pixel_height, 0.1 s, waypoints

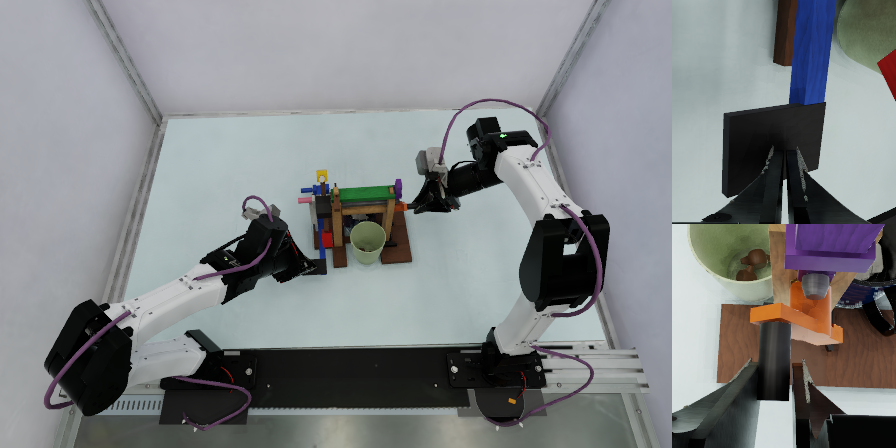R 154 786 496, -86 50 -4, -8 -5 100, 12. L -84 873 402, 44 71 54, 78 -61 16, 0. Camera 961, -2 87 50, 100 3 0

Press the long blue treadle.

R417203181496500501488 L309260113500501500500
